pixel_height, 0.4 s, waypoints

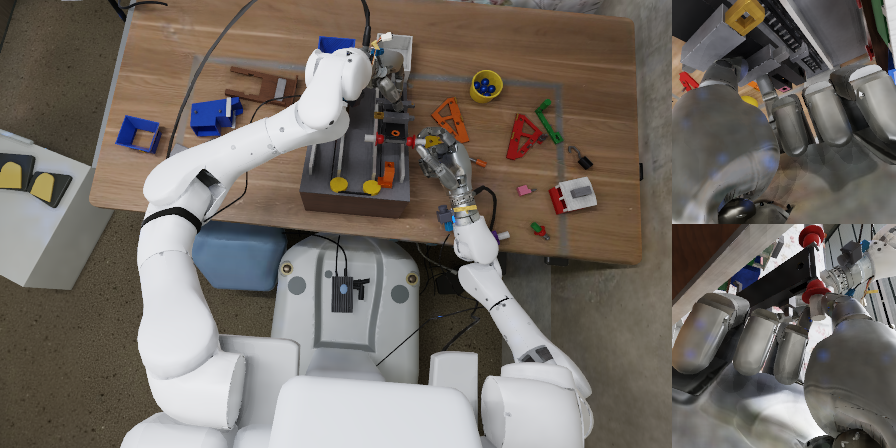R 176 804 337, -89 -40 21, -12 -23 -97, 12, tips -56 -150 233, -55 -171 234, -29 -143 139, -8 -144 134, 11 -149 126. L 134 825 434, 20 92 -34, 1 35 94, 13, tips -60 156 217, -60 177 219, -33 153 124, -12 156 120, 8 161 112. Camera 1037, 0 98 20, 100 0 0

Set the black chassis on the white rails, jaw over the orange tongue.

R420140231500500500488t500500500i500500500 L397103212500500500487t500500500i500500500r500500500
